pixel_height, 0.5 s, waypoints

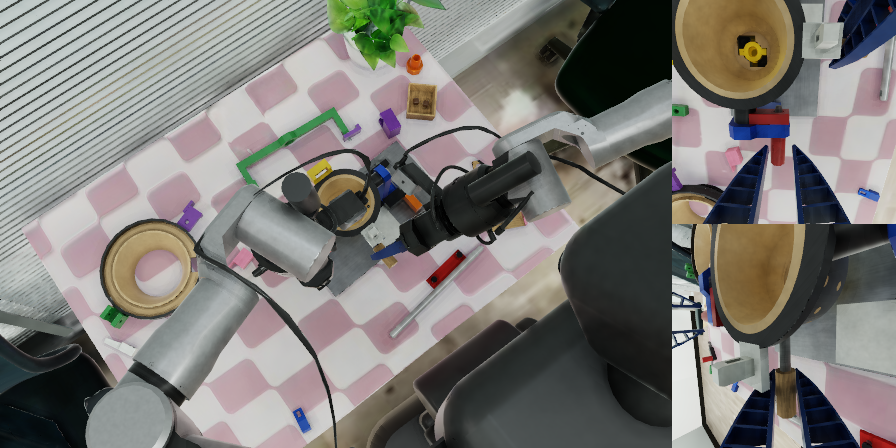R 76 1036 214, -69 69 -23, 55 70 45, 18. L -42 986 200, 11 99 9, 66 0 -75, 24. Camera 1120, 0 97 25, 100 0 0

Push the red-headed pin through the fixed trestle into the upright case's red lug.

R382255084500500500513 L306255152500500501499
